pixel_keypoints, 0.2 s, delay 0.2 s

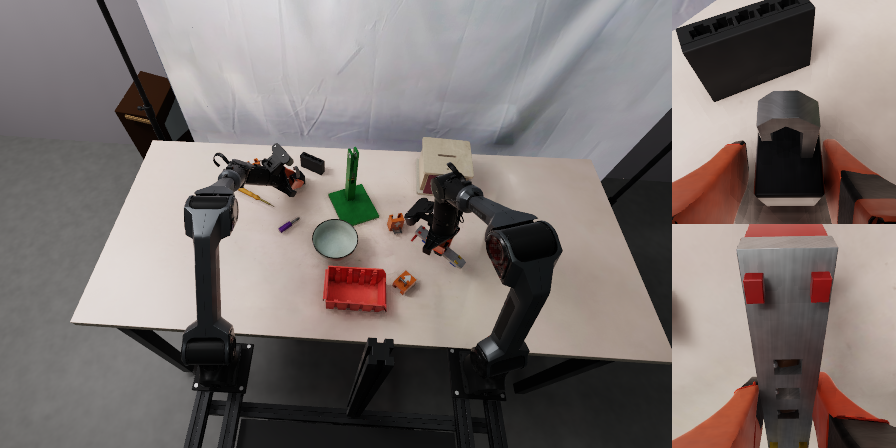R 282 61 992, 15 66 74, 65 -63 43, 28. L -131 -144 1182, 61 -2 79, 59 68 -43, 43. Camera 943, 2 -54 -84

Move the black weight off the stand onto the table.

R607489500603538506606530494 L432428500461435508458429493
